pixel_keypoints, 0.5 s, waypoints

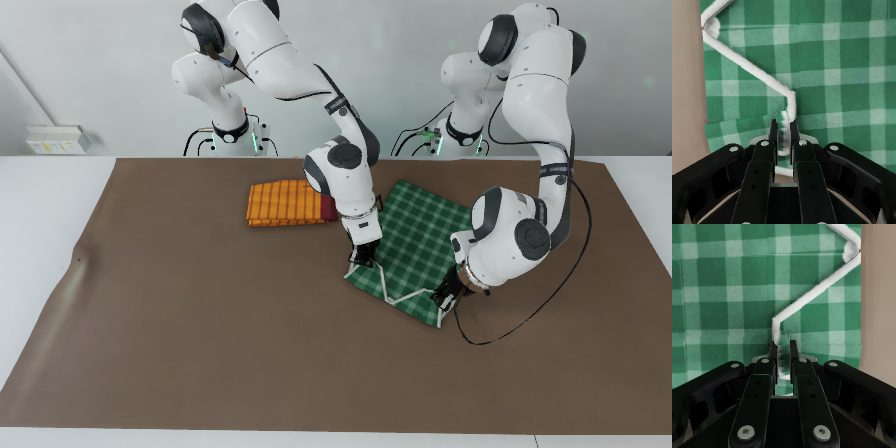R 88 97 988, 21 68 71, -53 69 -50, 12. L 246 174 932, -24 44 86, 53 -68 50, 12. Camera 879, 1 -59 -81

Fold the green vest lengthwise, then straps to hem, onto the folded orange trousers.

R527508495537551492533559498 L626581499602599496598609503
